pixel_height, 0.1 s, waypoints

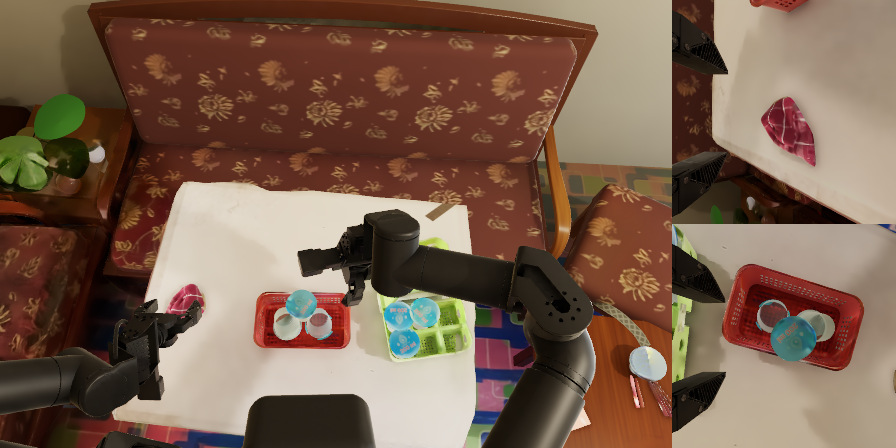R 11 1058 380, -20 98 -3, -26 -3 97, 75. L -359 1078 336, 1 77 64, -100 -1 2, 85. Camera 1220, 0 90 45, 100 0 0

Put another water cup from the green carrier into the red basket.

R372274162503476494499 L177304142500500500501
